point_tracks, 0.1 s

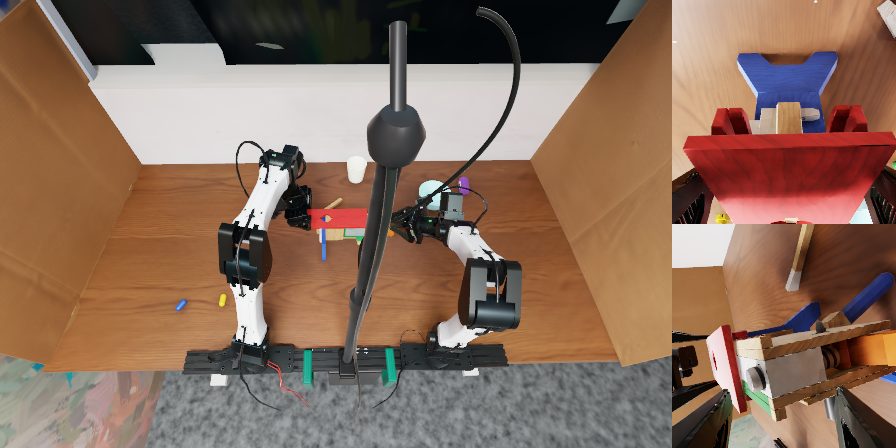R 169 -3 989, -82 -9 57, 39 64 66, 47. L -85 -19 985, 30 51 80, -2 -84 55, 66. Camera 995, 1 -55 -84
0: (430.5, 226.9, 0.921)
1: (388.5, 215.7, 0.967)
2: (394.6, 230.0, 1.012)
10: (291.5, 194.4, 0.889)
11: (308.2, 206.2, 1.009)
12: (307.5, 229.8, 0.962)

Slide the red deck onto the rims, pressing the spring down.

0: (430.5, 226.9, 0.921)
1: (388.5, 215.7, 0.967)
2: (394.6, 229.9, 1.011)
10: (300.1, 194.0, 0.892)
11: (316.6, 206.6, 1.009)
12: (315.7, 228.8, 0.965)
